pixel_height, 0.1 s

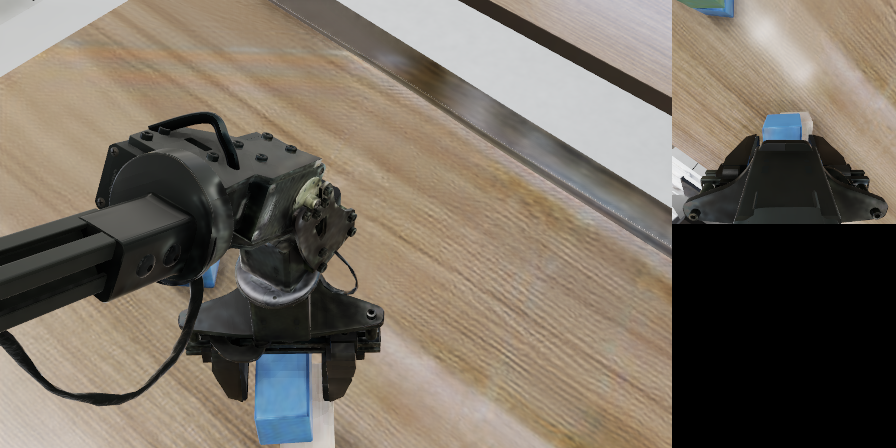R -28 513 306, 1 100 1, 100 -1 1, 41. Camera 596, 0 78 62, 100 0 0

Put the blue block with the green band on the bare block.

R283378078499500501476
